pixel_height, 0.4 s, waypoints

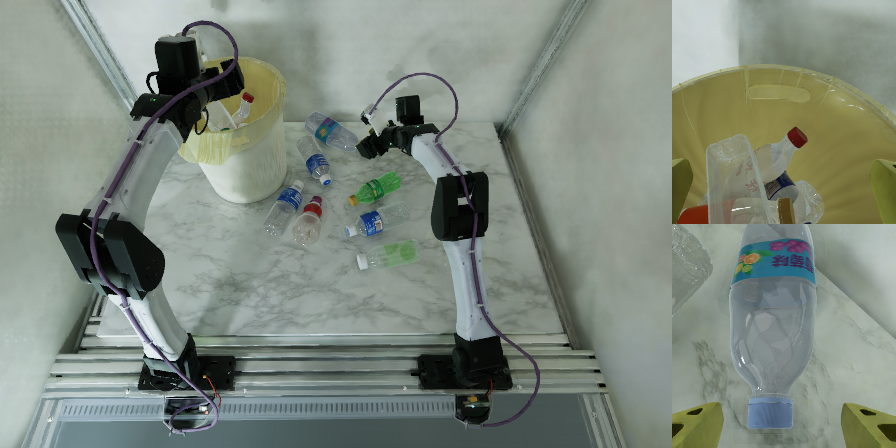R 98 774 744, -59 62 52, 61 -8 79, 60. L -268 505 665, -4 41 91, 97 -21 13, 91. Camera 851, 1 86 51, 100 -1 0

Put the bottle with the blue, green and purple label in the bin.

R362155009496502499499 L199107364485507523502
